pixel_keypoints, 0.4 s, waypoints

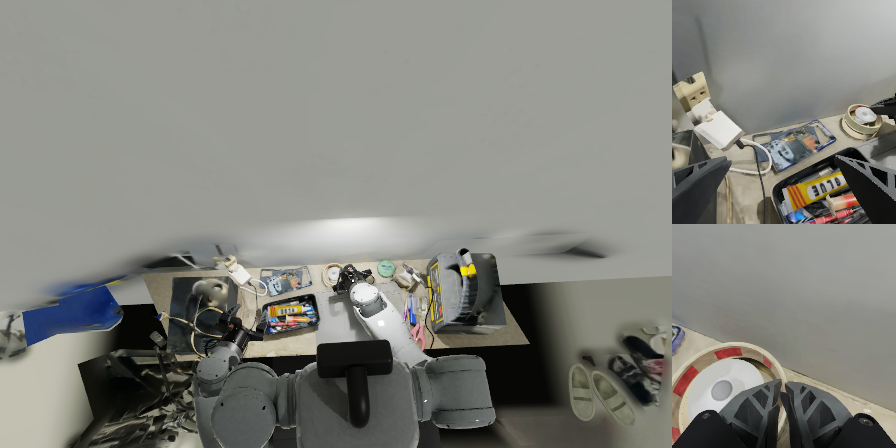R 31 172 1475, -31 -35 89, 91 -39 16, 6. L -264 270 1241, 21 -51 83, 97 20 -12, 79. Camera 1473, -1 -39 -92

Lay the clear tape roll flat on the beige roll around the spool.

R520593500503572499513566501
